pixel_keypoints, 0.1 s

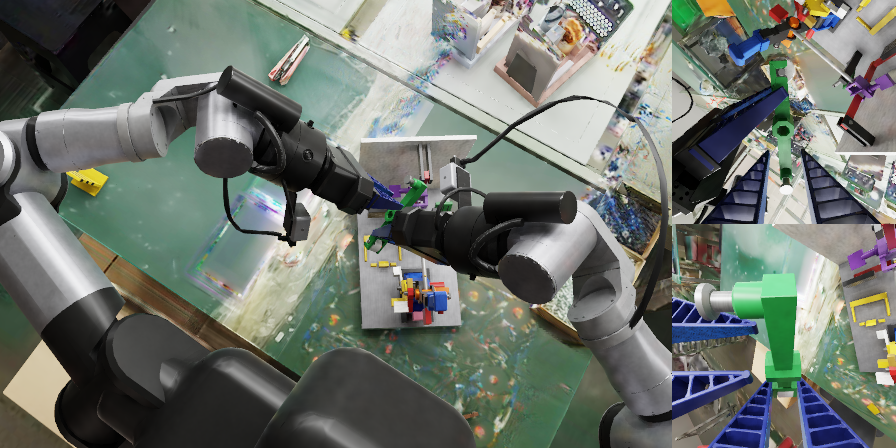R 72 17 822, -59 -10 80, 74 34 58, 25. L 82 -35 794, 74 34 58, -34 -56 76, 33. Camera 1130, 0 -28 -96

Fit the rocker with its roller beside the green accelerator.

R605532500543514509552520491 L501421509554456505567482510
